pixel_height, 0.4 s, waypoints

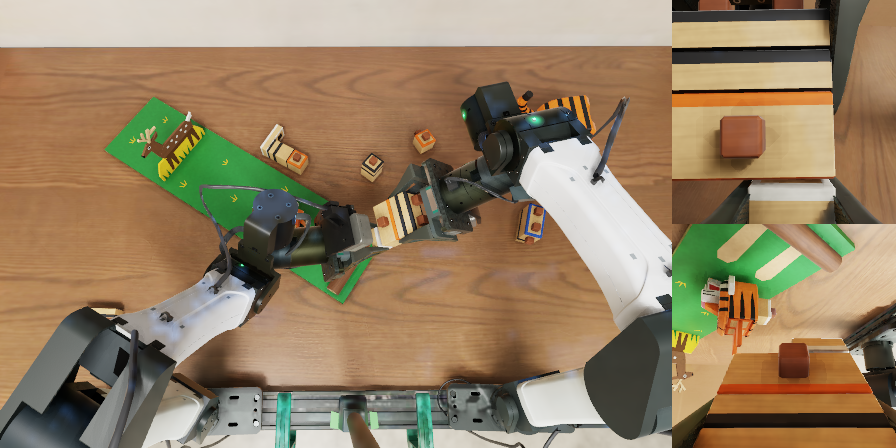R 99 587 211, -69 71 -14, 20 1 -98, 63. L 68 622 189, 95 26 17, 18 1 -98, 31. Camera 784, 0 95 33, 100 0 0

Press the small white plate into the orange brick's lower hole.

R401213197503500500459 L379236166502498500469
